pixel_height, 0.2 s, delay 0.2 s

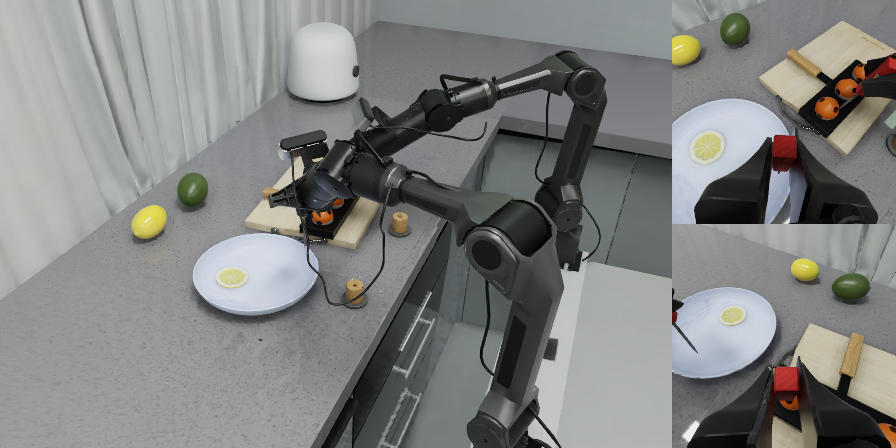R 1 597 1059, -84 54 -9, -14 -4 99, 13. L -54 585 933, -30 68 67, 92 1 40, 13. Camera 747, 0 56 83, 100 0 0

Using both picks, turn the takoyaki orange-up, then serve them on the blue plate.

R341162169500500504487 L304202162500500500487
